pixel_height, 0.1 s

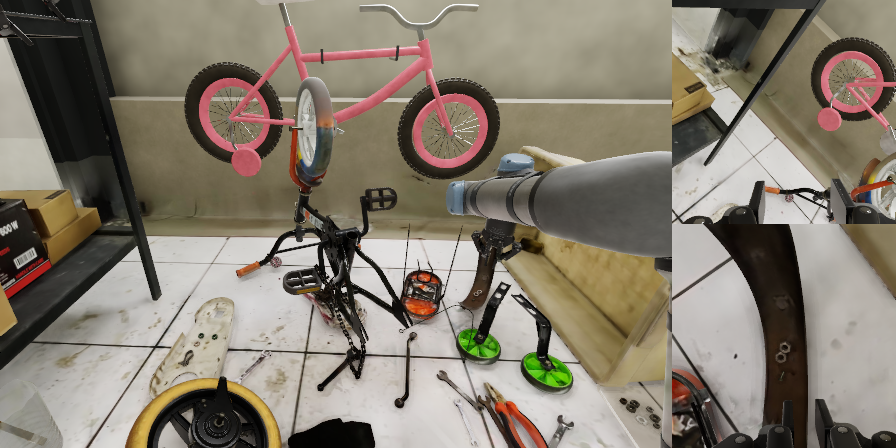R 451 552 843, 5 99 11, 81 3 -59, 19. L -384 -31 515, -18 55 82, 69 -52 50, 48. Camera 705, 0 45 89, 100 0 0

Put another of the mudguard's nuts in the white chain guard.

R478287048500500500501
